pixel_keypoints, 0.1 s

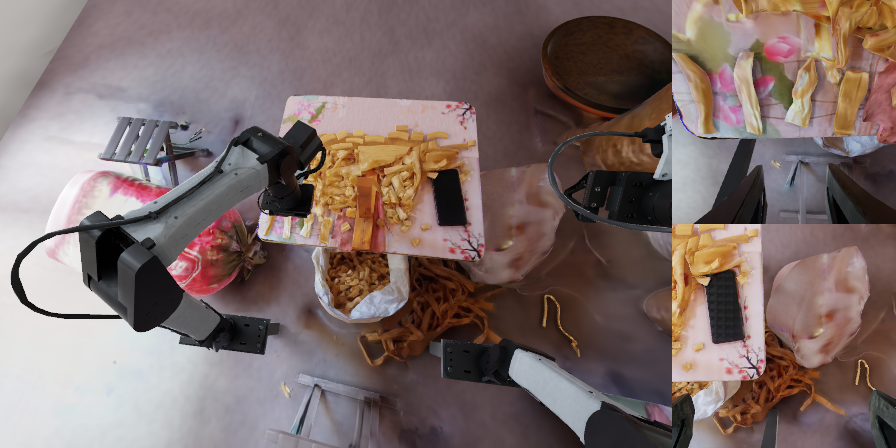R 404 -40 423, 11 -17 98, 99 9 -10, 98. L -96 -27 666, 4 34 94, 99 9 -8, 36. Camera 731, -5 -33 -94

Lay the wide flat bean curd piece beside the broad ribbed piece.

done
